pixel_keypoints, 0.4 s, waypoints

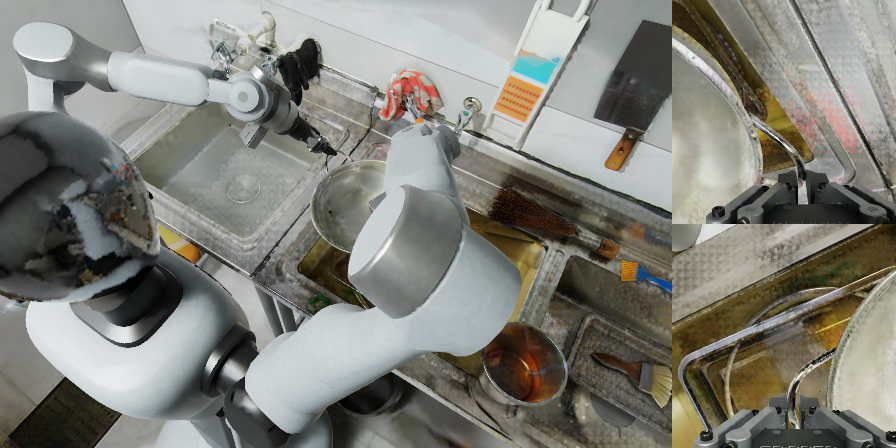R 159 62 906, 10 55 83, -53 -68 51, 9. L -7 -175 1073, 55 26 79, -48 -68 56, 8. Camera 1132, -1 -53 -85

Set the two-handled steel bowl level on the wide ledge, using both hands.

R527444541533499540527490534 L419327517451352515455359520
